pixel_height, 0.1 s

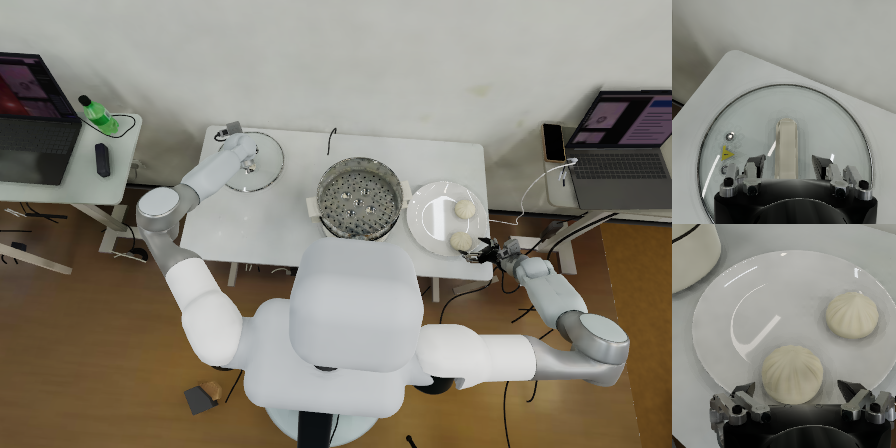R 513 1299 401, -32 77 55, 86 0 51, 90. L -334 1247 753, -18 87 47, 94 0 35, 55. Camera 1359, 1 94 35, 100 -1 0

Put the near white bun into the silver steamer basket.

R463242036500499500501 L246153112500500500501
